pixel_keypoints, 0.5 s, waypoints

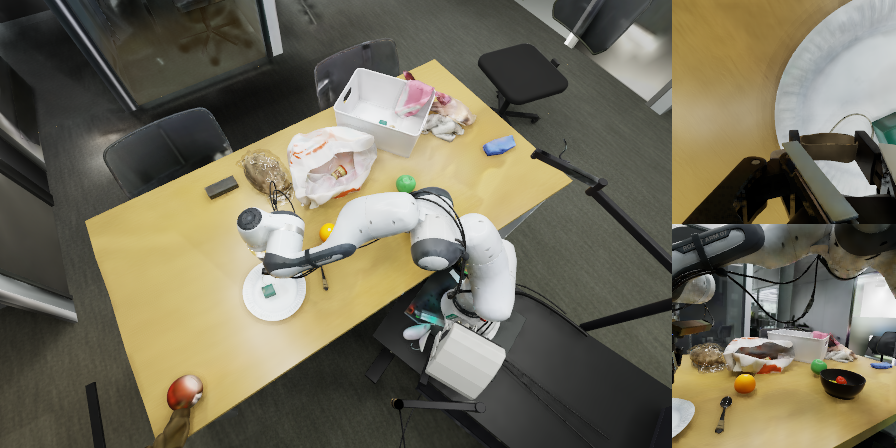R -219 139 1182, 2 45 89, -6 89 -45, 44. Camera 1194, 0 -45 -89

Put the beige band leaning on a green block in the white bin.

R477463528479481519480491535
